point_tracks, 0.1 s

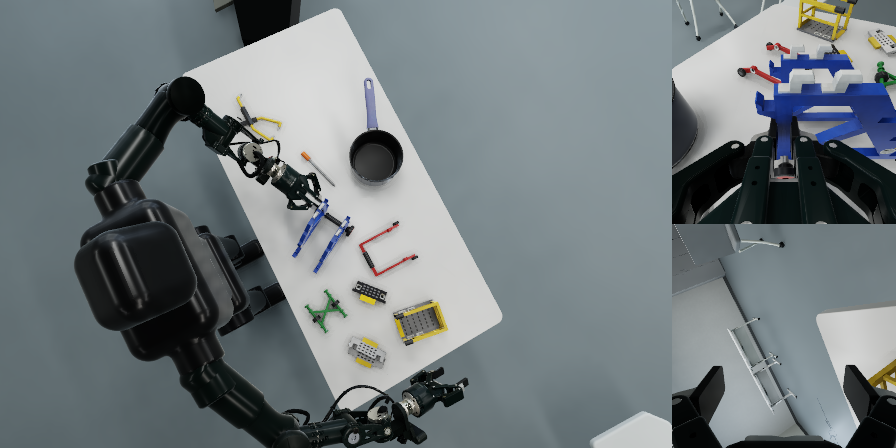R 328 415 1291, 83 -31 47, -51 -6 86, 88. L -46 -55 1410, 72 54 42, -55 83 -12, 14. Camera 1512, 0 -14 -99
0: (423.2, 396.2, 1.234)
1: (470.3, 381.9, 1.244)
2: (441.5, 368.6, 1.337)
10: (290.1, 182.3, 1.359)
11: (317.6, 210.2, 1.408)
12: (323.9, 200.9, 1.412)

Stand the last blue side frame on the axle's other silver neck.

0: (423.2, 396.2, 1.234)
1: (470.3, 382.0, 1.244)
2: (441.5, 368.6, 1.337)
10: (290.0, 182.6, 1.360)
11: (318.6, 208.6, 1.410)
12: (322.3, 203.2, 1.412)
